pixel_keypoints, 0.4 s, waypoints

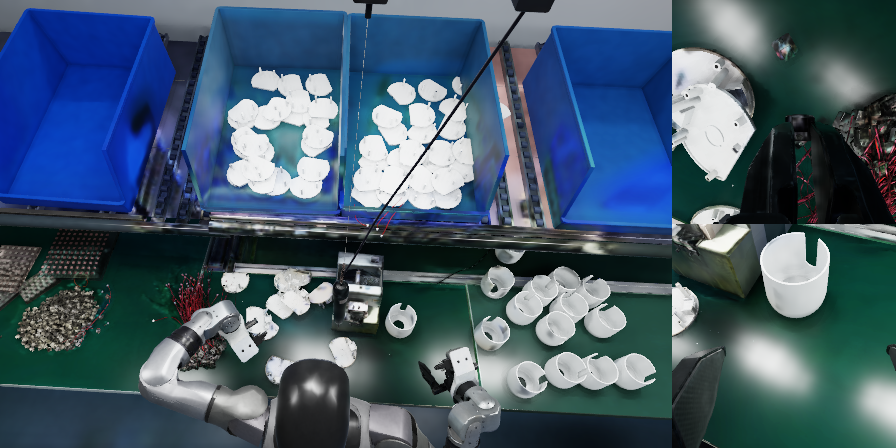R 241 321 951, -33 -29 90, 94 -23 27, 81. L -252 296 1042, -2 56 83, -80 48 -35, 8. Camera 1117, 3 -56 -83

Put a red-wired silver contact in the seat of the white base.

R632751500582711500619691500 L413678477417702482424701475
